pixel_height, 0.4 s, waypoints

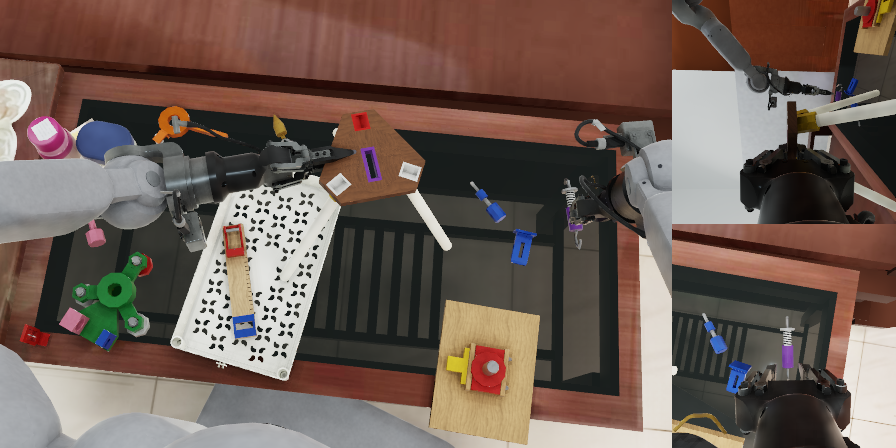R 393 1140 350, -4 99 12, 100 2 10, 34. L 16 951 384, 98 5 20, -5 100 -4, 12. Camera 1193, 0 96 29, 100 0 0

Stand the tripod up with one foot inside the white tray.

R583219053500500500499 L348155241500500500513
